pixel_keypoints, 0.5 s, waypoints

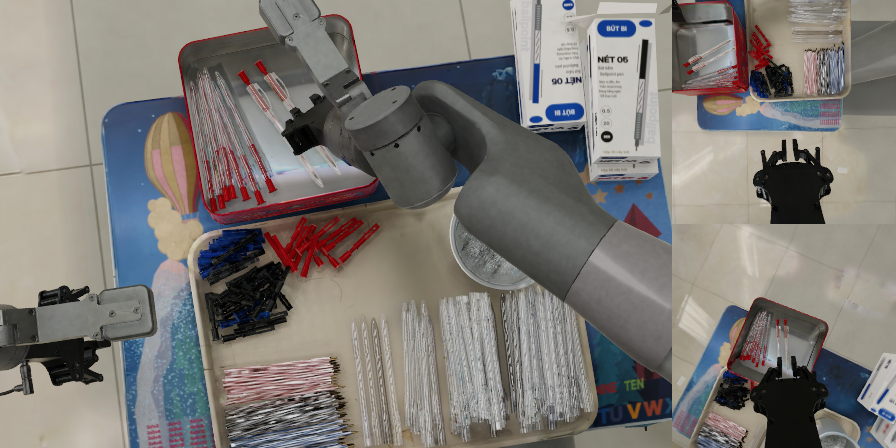R -26 -113 1121, -31 -22 93, 81 -58 13, 17. L -235 108 1089, 37 8 93, 19 97 -15, 12. Camera 1198, 0 -15 -99

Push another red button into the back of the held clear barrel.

R515355489463343490489316490 L183668500263686500259646500
